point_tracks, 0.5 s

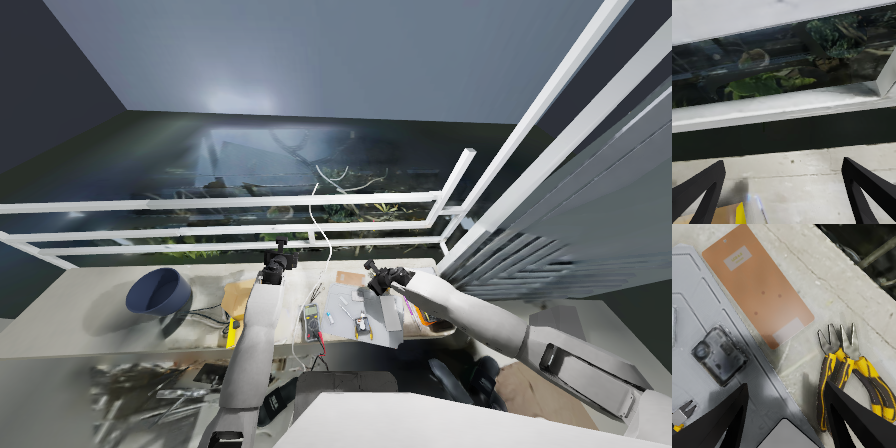R 171 266 861, -30 33 89, 71 -56 44, 57. L -232 132 840, -8 -21 97, 99 12 11, 89. Base. Camera 918, 1 -63 -77
0: (387.7, 280.4, 0.753)
1: (368.1, 288.0, 0.844)
2: (378.5, 276.4, 0.878)
10: (278.1, 265.0, 0.723)
11: (296.4, 254.9, 0.846)
12: (271.5, 252.4, 0.835)
base: (0.000, 0.000, 0.000)

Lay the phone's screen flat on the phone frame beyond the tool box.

0: (396.9, 296.1, 0.719)
1: (374.8, 298.9, 0.819)
2: (392.8, 289.7, 0.845)
